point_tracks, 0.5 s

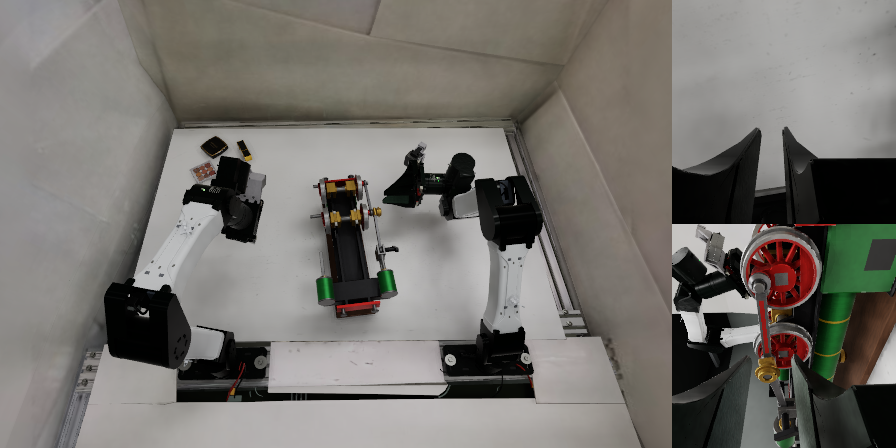R 137 -77 994, -100 -2 1, 0 51 86, 34. L -210 32 926, 8 15 98, 98 17 -11, 18. Camera 953, 0 -51 -86
0: (435.1, 195.0, 0.993)
1: (390.2, 188.0, 0.971)
2: (387.7, 200.1, 1.017)
10: (231.6, 230.5, 0.808)
11: (256.6, 238.7, 0.924)
12: (241.4, 235.9, 0.928)

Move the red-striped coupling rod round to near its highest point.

0: (436.7, 193.9, 0.989)
1: (391.5, 186.8, 0.967)
2: (389.0, 199.2, 1.014)
10: (231.7, 230.7, 0.808)
11: (256.9, 238.8, 0.924)
12: (241.5, 236.0, 0.928)
